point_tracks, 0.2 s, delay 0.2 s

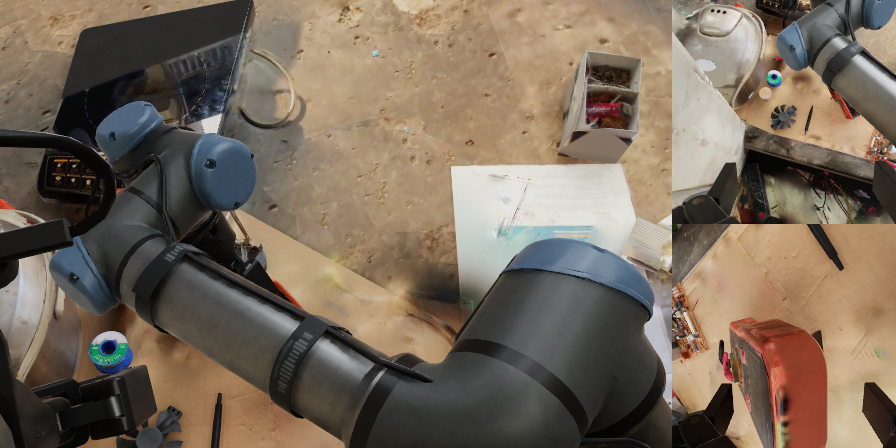R -115 114 1026, 37 72 60, -74 -17 66, 85. L -180 113 456, -14 11 98, 96 -24 16, 88. Camera 1030, 0 -57 -82
0: (208.0, 246.6, 0.955)
1: (276.8, 319.1, 0.992)
2: (224.5, 300.0, 1.061)
10: (-35.2, 452.0, 0.337)
11: (123.8, 389.4, 0.464)
12: (-61.1, 440.4, 0.447)

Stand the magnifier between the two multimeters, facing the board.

0: (183.9, 208.2, 0.914)
1: (260.4, 279.3, 0.955)
2: (207.8, 264.7, 1.021)
10: (-35.3, 452.0, 0.337)
11: (123.9, 389.4, 0.464)
12: (-61.3, 440.5, 0.447)
